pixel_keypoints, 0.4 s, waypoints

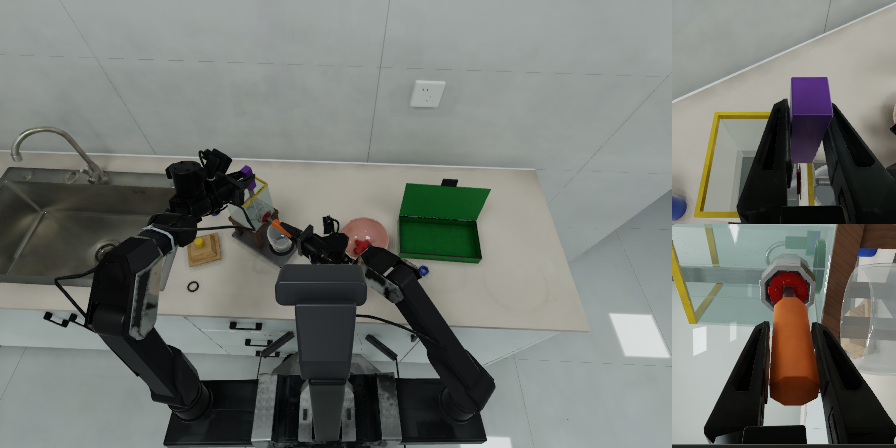R -146 13 983, -82 -53 23, -6 49 87, 22. L -220 -120 856, 51 -49 70, 84 47 -28, 18. Camera 981, 1 -52 -85

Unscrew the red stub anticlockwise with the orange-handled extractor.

R484542500450507509451509491 L374459503415430505408425499
